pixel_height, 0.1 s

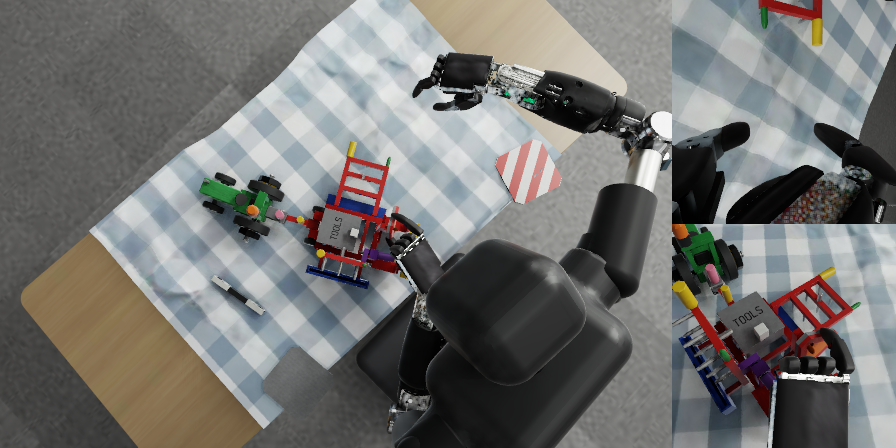R 183 943 350, -56 82 -12, -82 -53 24, 49, tips 15 13 146, -2 85 141, -2 40 81, -17 39 79, -33 39 78. L 119 970 95, -45 50 74, 4 -82 58, 61, tips 8 8 147, 22 92 138, 14 40 79, 28 40 75, 44 41 72. Camera 1104, 0 99 10, 100 0 0

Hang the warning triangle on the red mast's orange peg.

R421099168483496494494t500501500i500499500m500500500 L394227134500500500485t500500500
